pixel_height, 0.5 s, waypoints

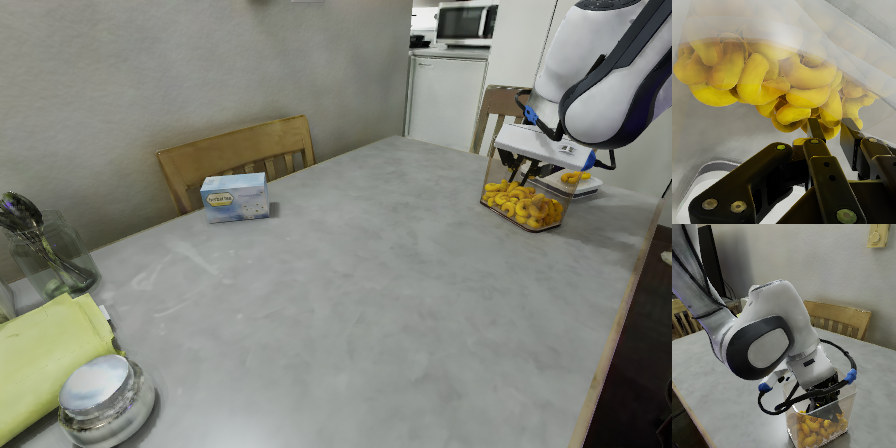R 387 302 647, 9 91 40, -80 -17 57, 20. Camera 365, -1 53 85, 100 3 0

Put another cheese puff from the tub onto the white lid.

R518179059500500499500
